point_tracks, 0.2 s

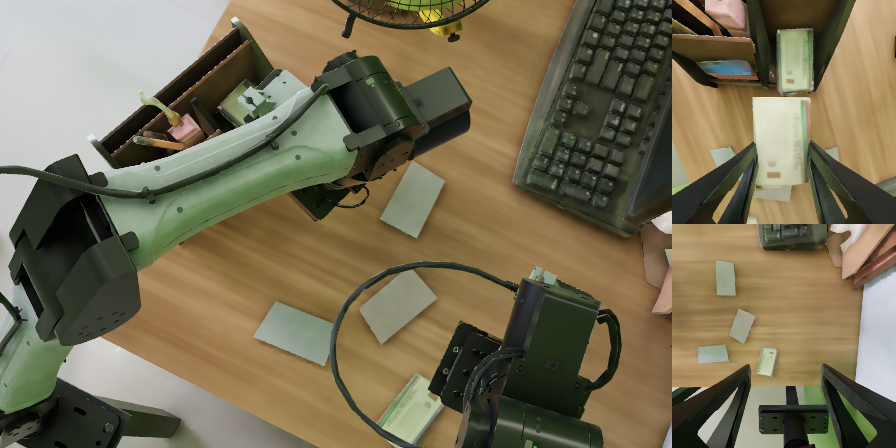R 156 136 753, 14 -3 99, 90 42 -12, 76. L -26 -58 867, -26 3 97, 67 -71 20, 51. Camera 947, 0 -26 -97
0: (515.2, 404.3, 0.634)
1: (457.8, 349.4, 0.758)
2: (554.7, 395.1, 0.747)
10: (341.9, 156.8, 0.751)
11: (334.2, 145.7, 0.874)
12: (288.6, 192.5, 0.860)

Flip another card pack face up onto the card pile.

0: (494.5, 351.5, 0.665)
1: (442.5, 305.9, 0.789)
2: (535.9, 350.2, 0.778)
10: (324.6, 128.3, 0.765)
11: (318.5, 123.0, 0.887)
12: (276.7, 165.0, 0.874)
